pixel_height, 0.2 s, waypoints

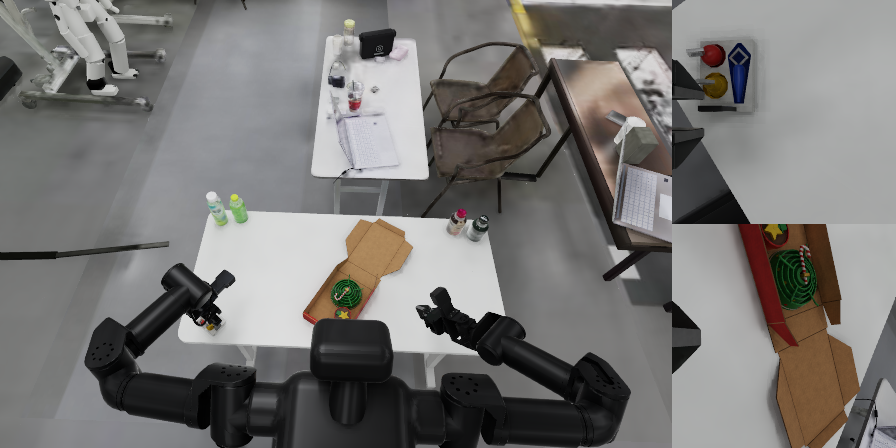R 299 1219 454, -43 71 56, 79 0 61, 0. L -398 1276 437, -1 100 0, 82 1 -57, 23. Camera 1376, 1 84 55, 100 -1 0

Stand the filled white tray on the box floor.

R420310156500500500500 L214322080500501500499
